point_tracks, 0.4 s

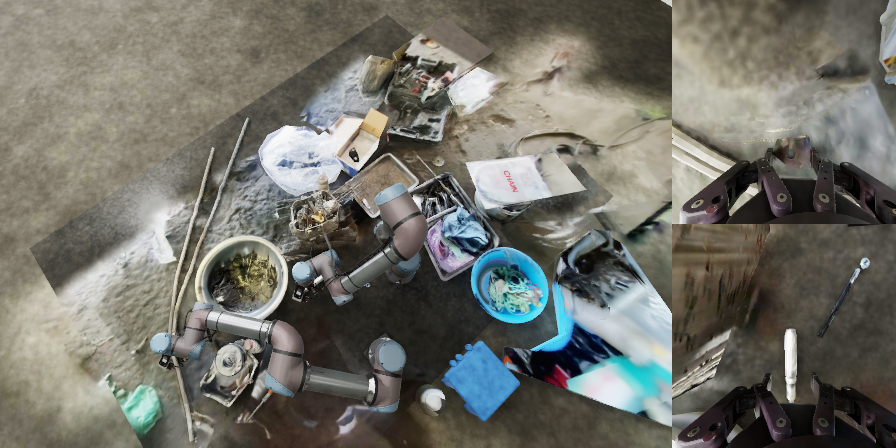R -132 287 1607, 0 34 94, 60 75 -27, 64. L -699 575 1570, -10 39 91, 54 79 -28, 61. Camera 1683, 0 -34 -94
0: (306.1, 279.8, 1.494)
1: (303.1, 277.3, 1.618)
2: (313.4, 291.4, 1.596)
10: (177.4, 345.8, 1.461)
11: (189.5, 355.3, 1.559)
12: (182.4, 339.8, 1.582)

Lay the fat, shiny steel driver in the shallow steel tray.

0: (309.4, 278.8, 1.512)
1: (306.9, 277.4, 1.634)
2: (315.5, 289.3, 1.615)
10: (177.4, 345.8, 1.461)
11: (189.2, 354.7, 1.560)
12: (182.7, 340.3, 1.581)
